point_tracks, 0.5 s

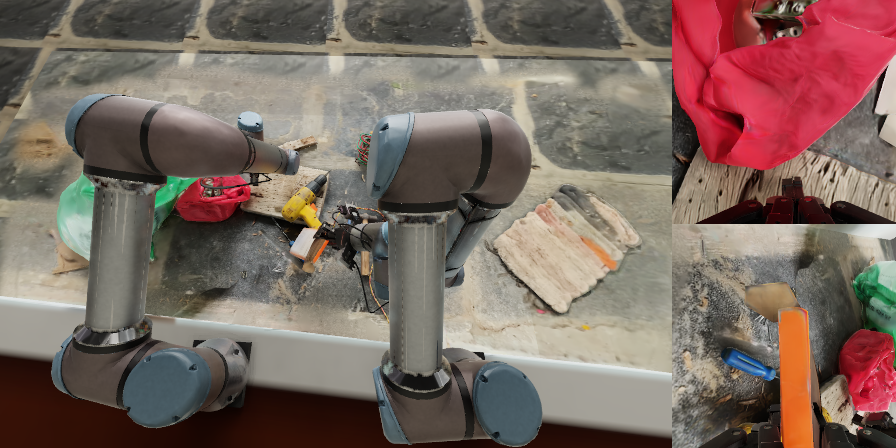R -51 46 928, -67 5 74, -61 -61 -51, 27. L -321 -165 1144, -18 49 85, -12 -87 47, 2. Camera 1067, -1 -36 -93
0: (345.8, 237.9, 0.839)
1: (324.6, 242.4, 0.940)
2: (315.5, 234.0, 0.916)
10: (253.7, 162.5, 1.041)
11: (255.6, 180.4, 1.149)
12: (255.5, 184.8, 1.139)

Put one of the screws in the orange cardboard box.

0: (345.9, 237.9, 0.839)
1: (322.1, 240.1, 0.933)
2: (318.2, 236.5, 0.923)
10: (252.7, 160.0, 0.915)
11: (256.4, 180.4, 1.023)
12: (257.7, 184.8, 1.015)
